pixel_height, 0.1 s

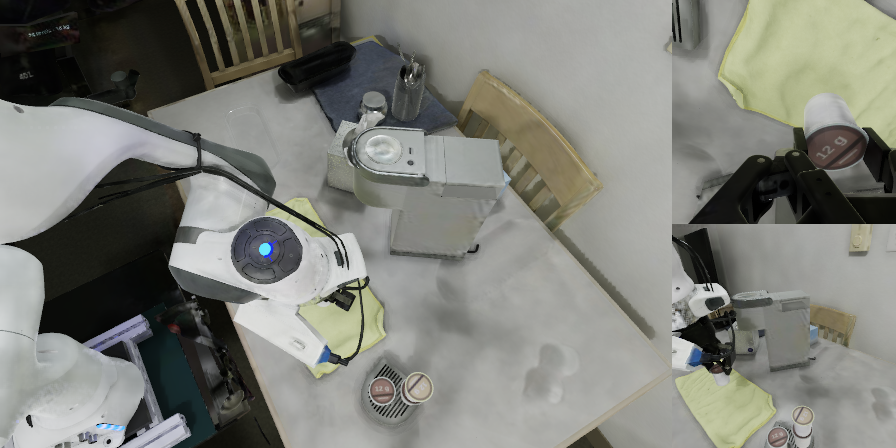R -23 709 292, 14 95 26, -86 -1 51, 45. Camera 888, 0 86 52, 100 0 0

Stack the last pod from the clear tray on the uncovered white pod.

R338309187500516499460
